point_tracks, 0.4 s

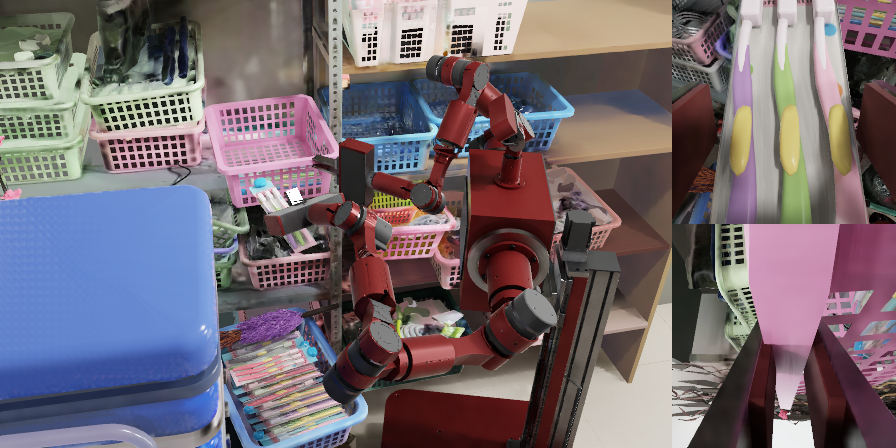R -42 -154 1798, -84 -31 45, 1 82 57, 11. L -115 -25 1638, -47 -3 88, 84 -32 44, 56. Camera 2012, 0 -83 -56
0: (360.4, 175.4, 1.744)
1: (319.0, 156.6, 1.790)
2: (319.2, 167.4, 1.807)
10: (308.3, 213.8, 1.532)
11: (299.4, 207.7, 1.654)
12: (270.2, 218.3, 1.621)

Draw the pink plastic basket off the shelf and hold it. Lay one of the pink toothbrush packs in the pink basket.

0: (360.4, 175.4, 1.744)
1: (319.0, 158.5, 1.793)
2: (319.1, 165.6, 1.804)
10: (304.7, 180.7, 1.506)
11: (294.4, 177.0, 1.623)
12: (279.8, 180.3, 1.611)
